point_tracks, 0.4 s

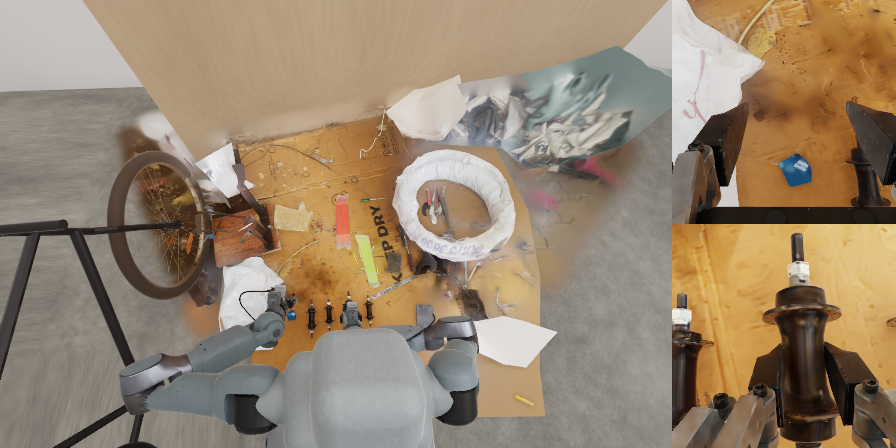R 60 383 1430, -2 -11 99, 100 -4 1, 26. L -208 287 1318, 2 -15 99, 100 4 -1, 64. Camera 1518, 0 -39 -92
0: (351.2, 320.4, 1.310)
1: (344.3, 309.7, 1.429)
2: (354.5, 309.3, 1.430)
10: (279.9, 305.4, 1.200)
11: (295.6, 294.0, 1.318)
12: (275.4, 293.1, 1.319)

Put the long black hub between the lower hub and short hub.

0: (351.4, 321.4, 1.329)
1: (347.1, 310.7, 1.448)
2: (352.5, 310.5, 1.448)
10: (279.9, 305.4, 1.200)
11: (295.7, 294.0, 1.318)
12: (275.4, 293.1, 1.319)
